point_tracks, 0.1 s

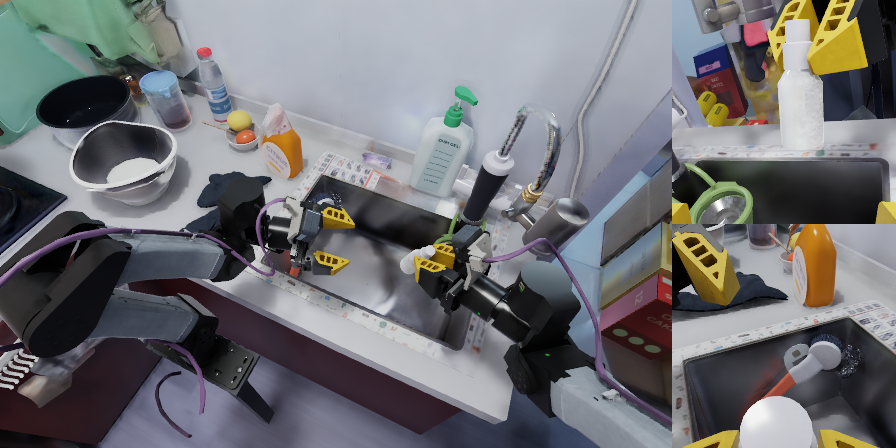R 148 55 596, -66 -50 56, 74 -52 42, 21. L 17 32 629, 99 14 -6, -16 91 -38, 60. Camera 717, 0 -59 -81
0: (491.0, 302.1, 0.529)
1: (417.3, 264.1, 0.588)
2: (433.4, 250.1, 0.605)
10: (278.2, 232.5, 0.636)
11: (342.1, 264.6, 0.613)
12: (348.9, 221.6, 0.644)

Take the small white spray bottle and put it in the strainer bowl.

0: (491.7, 293.2, 0.520)
1: (422.0, 248.9, 0.579)
2: (430.1, 242.0, 0.587)
10: (279.2, 231.0, 0.634)
11: (343.7, 262.4, 0.610)
12: (350.0, 218.6, 0.641)
